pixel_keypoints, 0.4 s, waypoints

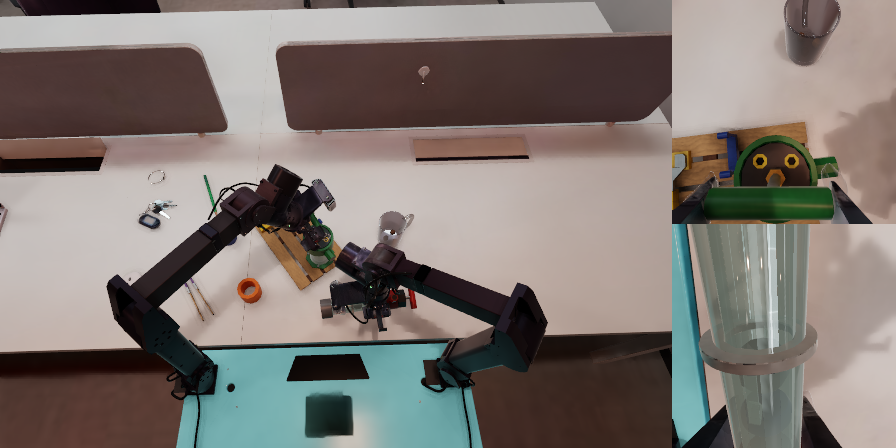R 89 190 902, 2 48 88, -13 -87 48, 35. L -46 2 881, 51 16 84, 48 76 -43, 66. Camera 968, -1 -48 -88

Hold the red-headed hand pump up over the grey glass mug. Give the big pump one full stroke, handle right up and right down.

R540591497536621507535610488 L449487496485510507477489487
